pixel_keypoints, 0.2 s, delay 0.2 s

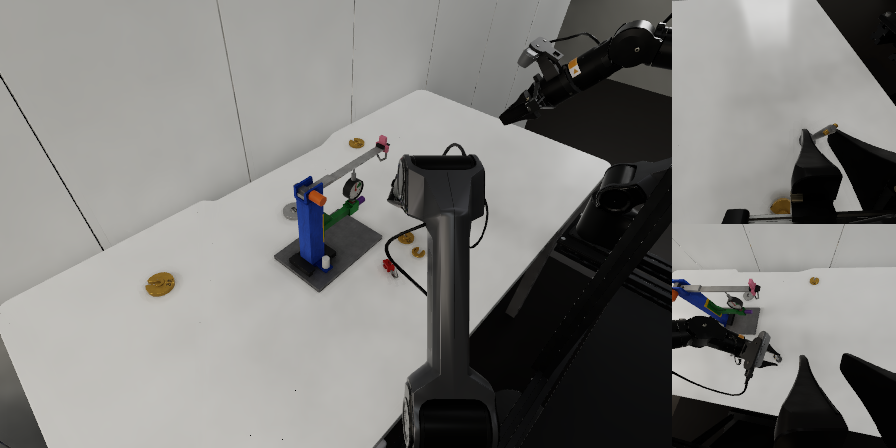R 347 -219 812, -56 31 77, 60 -48 64, 39. L 260 -9 930, 57 23 79, 58 56 -59, 28. Camera 686, 0 -72 -69

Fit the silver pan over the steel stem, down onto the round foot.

R732284500668345498677329502 L587469480618500480600480484
